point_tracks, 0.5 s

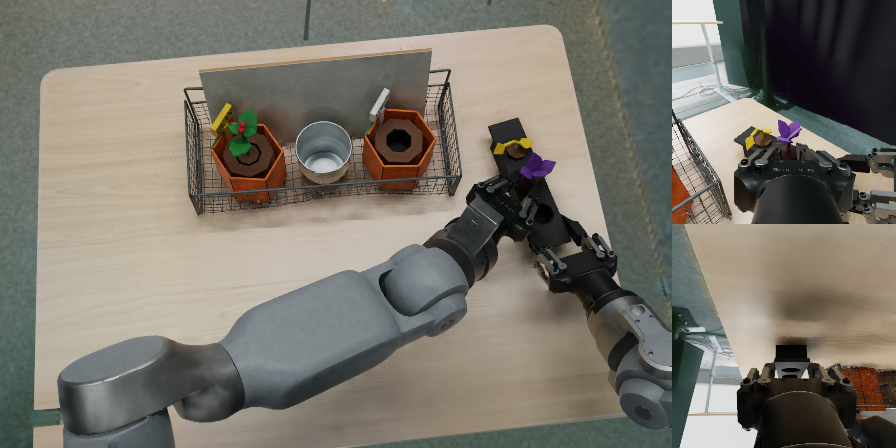R 289 1 1111, -26 -59 77, -95 28 -10, 46. L 270 -64 1106, 58 -48 66, 75 62 -22, 21. Camera 1077, 0 -33 -94
0: (589.2, 281.0, 1.020)
1: (568.2, 218.1, 1.115)
2: (523.8, 231.6, 1.108)
10: (492.9, 218.5, 1.027)
11: (545.0, 186.5, 1.102)
12: (520.6, 168.0, 1.111)

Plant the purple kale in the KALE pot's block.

0: (589.0, 281.0, 1.019)
1: (559.1, 220.8, 1.113)
2: (532.5, 228.9, 1.109)
10: (493.7, 216.5, 1.025)
11: (539.5, 180.1, 1.102)
12: (527.7, 171.2, 1.106)
